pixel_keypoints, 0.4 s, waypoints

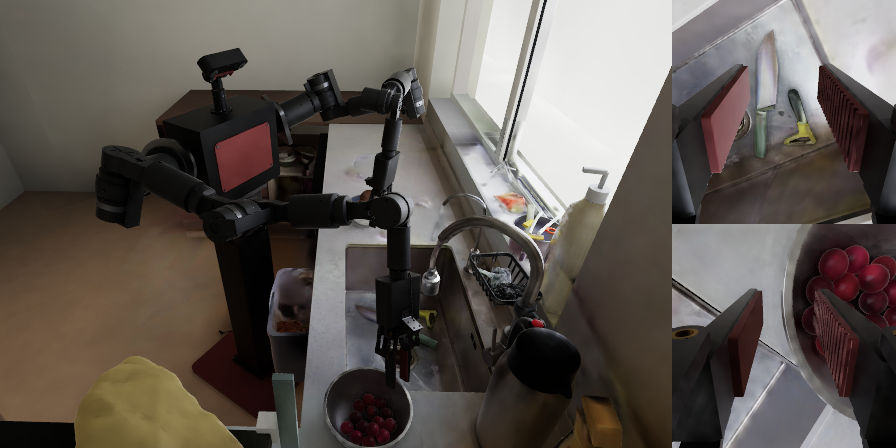R 130 321 852, 2 99 15, -80 10 -59, 31. L 126 -13 1262, -10 85 52, 49 -41 77, 42. Camera 824, 0 -82 -57

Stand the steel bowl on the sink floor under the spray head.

R562658503571731505551745501 L546442500544487502535501497
